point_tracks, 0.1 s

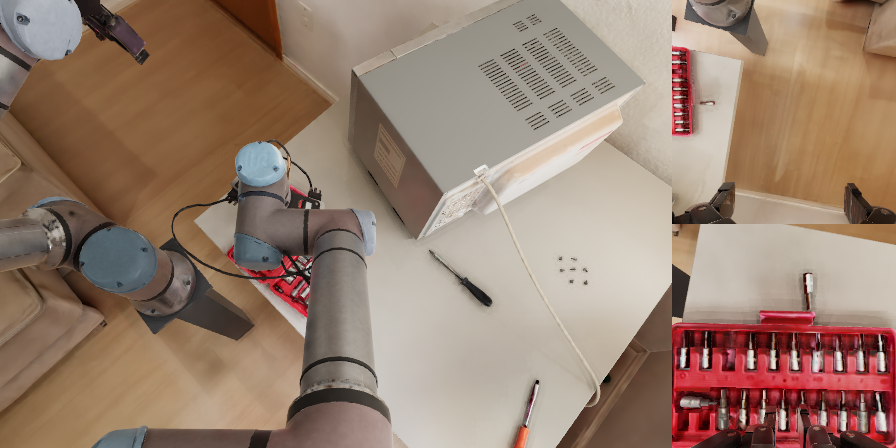R -123 13 924, -1 36 93, 59 -76 29, 20. L -369 -309 710, 10 21 97, -82 -54 20, 88. Camera 928, 0 -36 -93
0: (275.0, 209.2, 0.812)
1: (276.6, 236.4, 0.919)
2: (287.5, 223.1, 0.930)
10: (75.7, -4.3, 0.594)
11: (104.0, 34.1, 0.721)
12: (147.8, 61.5, 0.699)

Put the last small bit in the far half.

0: (248.9, 181.5, 0.822)
1: (251.7, 214.2, 0.926)
2: (266.3, 196.3, 0.943)
10: (75.6, -4.3, 0.594)
11: (104.0, 34.1, 0.721)
12: (147.7, 61.4, 0.699)
